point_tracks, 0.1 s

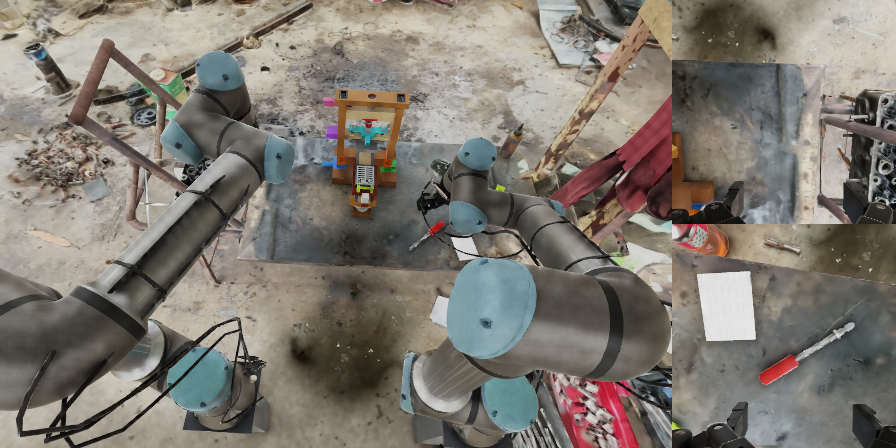R 295 -39 1087, -2 36 93, -99 9 -6, 84. L -204 -152 938, -1 36 93, -100 -3 0, 82. Camera 1015, 2 -54 -84
0: (451.6, 192.4, 0.975)
1: (456.6, 208.9, 1.090)
2: (420.9, 212.2, 1.084)
10: (243.1, 134.4, 0.826)
11: (233.0, 161.9, 0.938)
12: (274.3, 163.2, 0.938)

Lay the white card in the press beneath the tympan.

0: (482.9, 207.6, 0.975)
1: (485.2, 229.5, 1.081)
2: (450.6, 234.0, 1.070)
10: (243.1, 134.4, 0.826)
11: (232.9, 162.0, 0.938)
12: (274.3, 163.2, 0.938)
